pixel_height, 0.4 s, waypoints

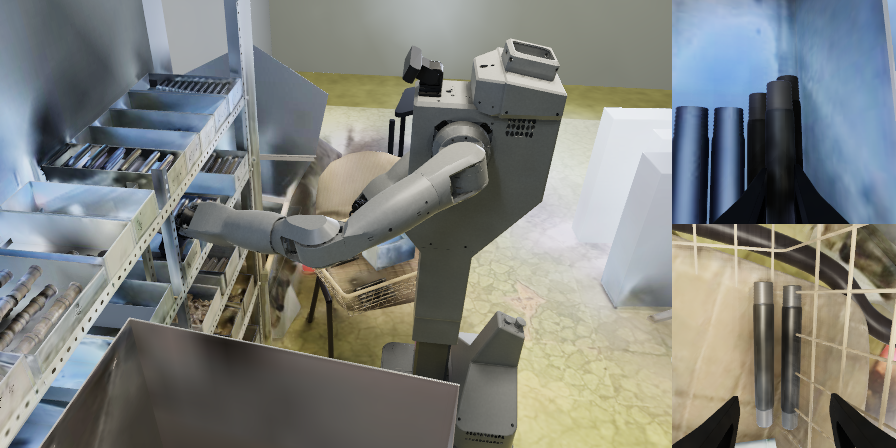R 46 1495 2018, -30 95 4, -48 -18 86, 55. L -508 1067 1406, -52 79 32, 13 -29 95, 16. Camera 1577, 0 56 83, 100 0 0

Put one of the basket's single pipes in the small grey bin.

R347250063500500500501 L167254506500501499493
